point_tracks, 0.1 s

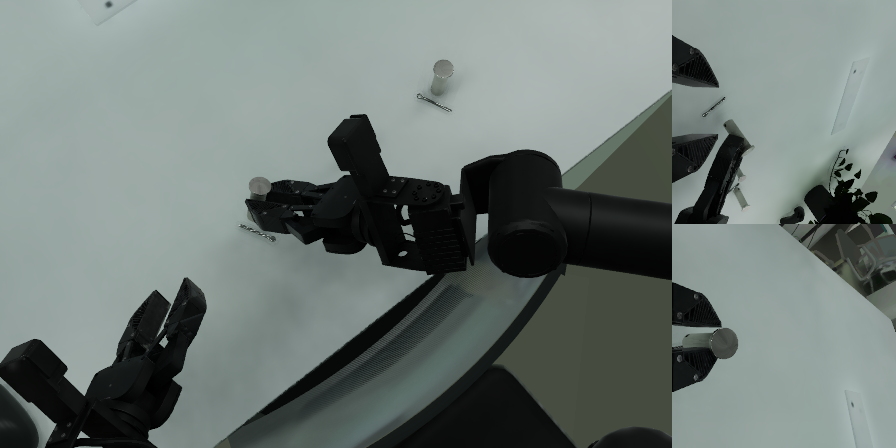R -88 -30 953, -80 -12 59, 51 -64 57, 19. L -176 80 852, 17 -66 73, 81 -33 -49, 45. Camera 1002, 0 -25 -97
0: (343.2, 210.0, 0.882)
1: (255.2, 209.9, 0.942)
2: (273.4, 189.8, 0.964)
10: (135.6, 386.5, 0.764)
11: (196.4, 288.4, 0.836)
12: (154.4, 305.3, 0.868)

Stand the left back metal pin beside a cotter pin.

0: (341.0, 215.1, 0.888)
1: (259.9, 209.5, 0.956)
2: (268.2, 197.4, 0.965)
10: (130.8, 394.9, 0.758)
11: (196.1, 300.0, 0.834)
12: (147.3, 311.4, 0.860)
